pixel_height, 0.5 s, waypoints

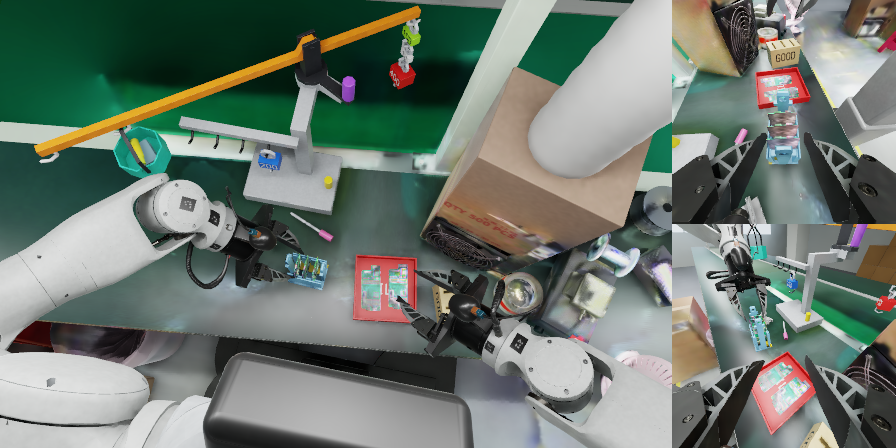R 126 750 107, -65 53 54, 64 0 77, 57. L -75 813 160, 67 71 -18, -25 -1 -97, 52. Camera 907, 0 96 28, 100 0 0

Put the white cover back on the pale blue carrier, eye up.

R410286156500500500500 L272246142502484497490
